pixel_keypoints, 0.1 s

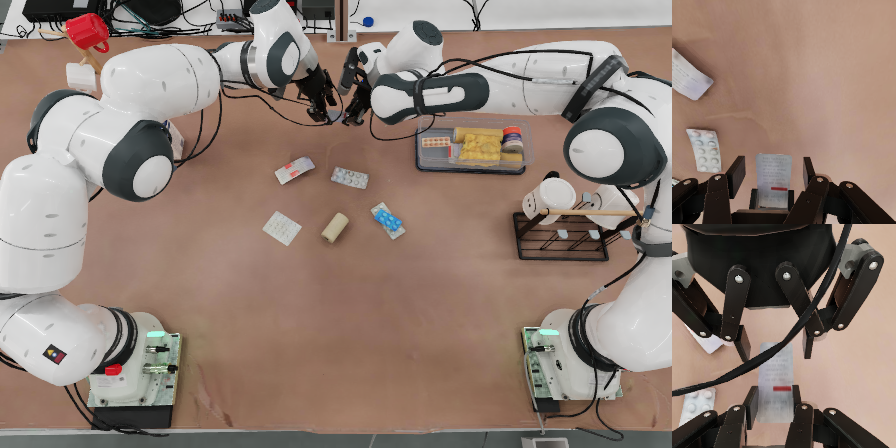R 34 -298 1109, -43 23 87, 21 -91 35, 36. L -16 -309 1115, 37 40 84, 19 -92 35, 61. Camera 1038, -2 -36 -93

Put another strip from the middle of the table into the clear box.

R543308496519346502521336491 L471279476493309477488341479
